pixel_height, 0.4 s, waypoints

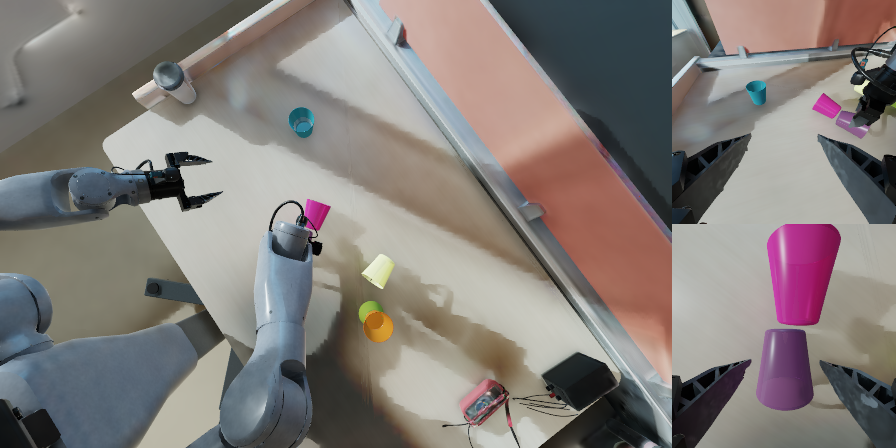R -105 937 23, 2 100 6, 95 0 -31, 82. L -315 813 182, 75 60 28, 35 0 -94, 83. Camera 997, 0 100 8, 100 0 0

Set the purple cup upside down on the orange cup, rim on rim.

R301241034500500500501
